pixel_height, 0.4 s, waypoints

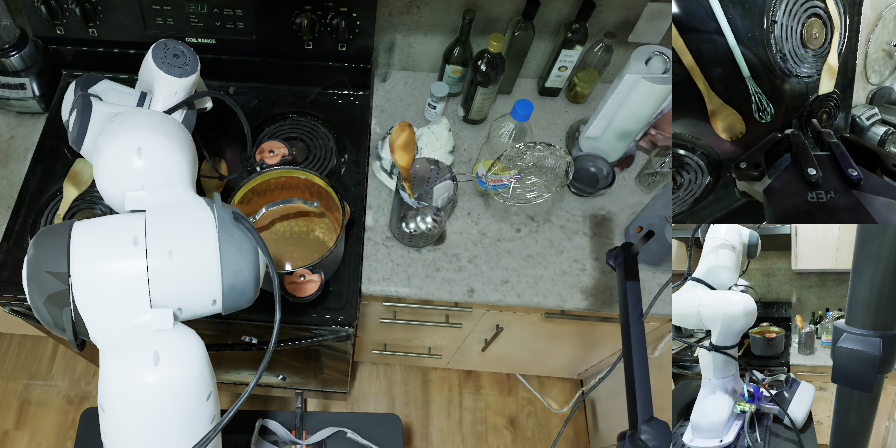R -377 955 669, -41 89 19, -86 -45 25, 22. Camera 1098, 0 89 45, 100 0 0

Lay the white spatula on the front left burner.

R222148226479536463500
